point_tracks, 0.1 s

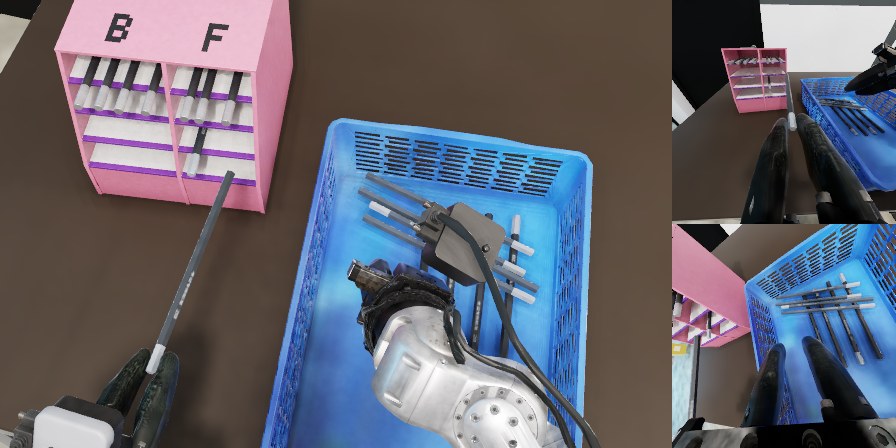R 47 43 667, -4 -27 96, 91 38 14, 19. L -134 105 614, 28 -75 59, 96 21 -19, 7. Camera 730, 0 -45 -89
0: (415.5, 339.3, 0.551)
1: (373.4, 269.7, 0.664)
2: (417.7, 288.2, 0.670)
10: (74.8, 528.9, 0.543)
11: (168.9, 373.4, 0.611)
12: (134.8, 364.3, 0.616)

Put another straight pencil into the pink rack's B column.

0: (418.3, 346.8, 0.578)
1: (387.0, 285.1, 0.694)
2: (432.1, 298.8, 0.695)
10: (37.8, 522.0, 0.544)
11: (119.2, 362.5, 0.615)
12: (93.2, 357.6, 0.618)
